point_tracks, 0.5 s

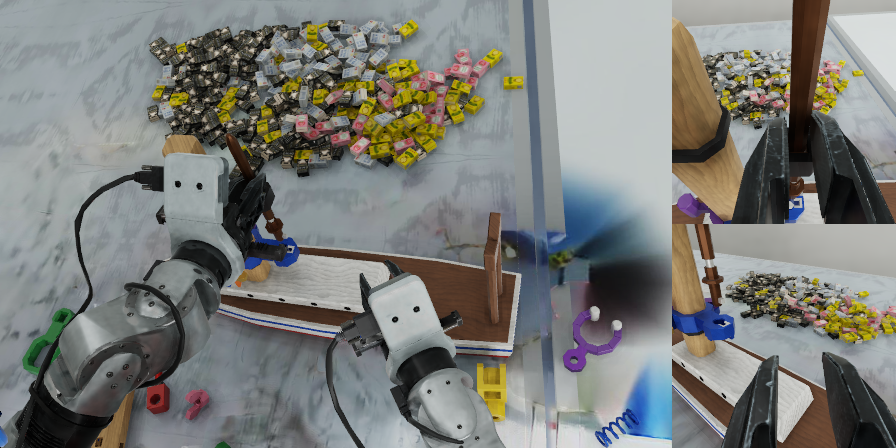R 41 51 676, -34 -68 65, 91 -42 4, 22. L -80 -39 656, 30 -65 70, 95 11 -30, 10. Camera 717, -21 -55 -81
0: (429.9, 376.1, 0.598)
1: (358.0, 284.6, 0.675)
2: (396.8, 266.6, 0.677)
10: (197.4, 271.3, 0.572)
11: (266.9, 185.0, 0.651)
12: (238.4, 182.2, 0.660)

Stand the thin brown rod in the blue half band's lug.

0: (426.0, 390.1, 0.606)
1: (355.7, 297.4, 0.682)
2: (395.0, 279.8, 0.684)
10: (204.0, 275.0, 0.578)
11: (265.8, 188.5, 0.659)
12: (246.8, 186.7, 0.665)
